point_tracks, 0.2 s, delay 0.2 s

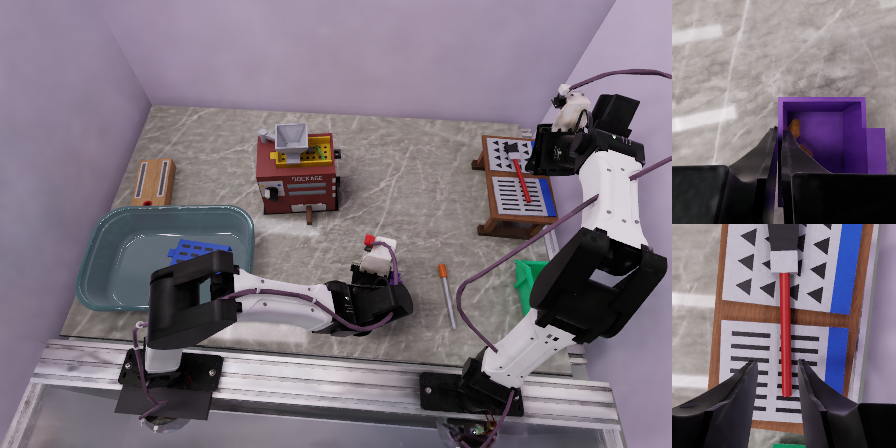R 436 -130 830, -2 -26 97, 100 -2 1, 29. L 85 122 854, 27 -43 86, 96 21 -19, 3. Camera 849, 1 -50 -87
0: (570.9, 171.0, 0.714)
1: (526.0, 164.3, 0.830)
2: (548.5, 164.0, 0.831)
10: (363.3, 312.8, 0.751)
11: (379.2, 280.1, 0.852)
12: (369.2, 277.7, 0.856)

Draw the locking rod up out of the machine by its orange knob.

0: (570.5, 171.3, 0.716)
1: (525.3, 164.8, 0.832)
2: (548.3, 164.6, 0.832)
10: (358.7, 313.4, 0.759)
11: (371.3, 280.3, 0.863)
12: (362.7, 278.2, 0.865)
